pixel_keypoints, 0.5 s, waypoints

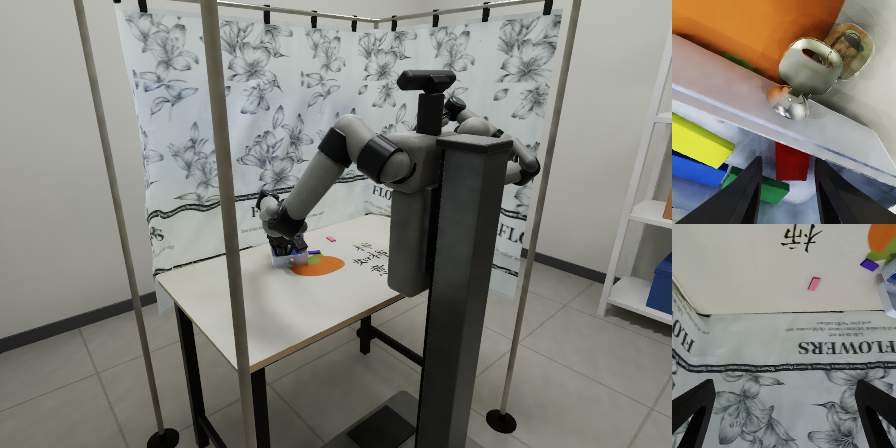R 229 -219 1382, -39 65 65, -76 17 -63, 89. L -188 115 1426, -11 89 45, -74 23 -63, 33. Camera 618, 0 -94 -34

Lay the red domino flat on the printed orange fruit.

L449505500444552504451547494
